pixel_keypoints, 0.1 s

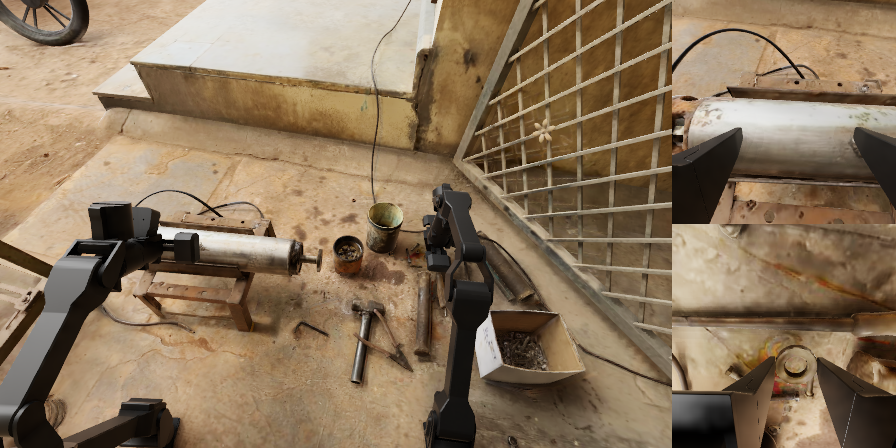R 287 97 977, -1 62 78, -9 78 -62, 31. L -373 34 720, 3 -18 98, 100 4 -2, 86. Camera 863, 1 -62 -78

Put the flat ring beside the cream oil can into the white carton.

R604512491593539489594556495 L302544500
